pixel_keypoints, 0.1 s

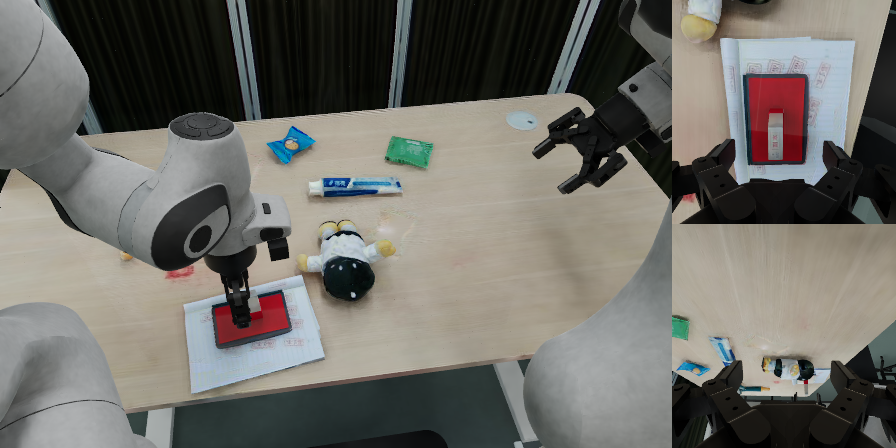R 370 -92 857, -68 58 44, 20 73 -65, 85. L -151 119 783, -1 70 72, 25 70 -67, 85. Camera 740, -1 -67 -74

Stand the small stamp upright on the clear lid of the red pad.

R777351500697391502729454498 L388501446407622456399541457
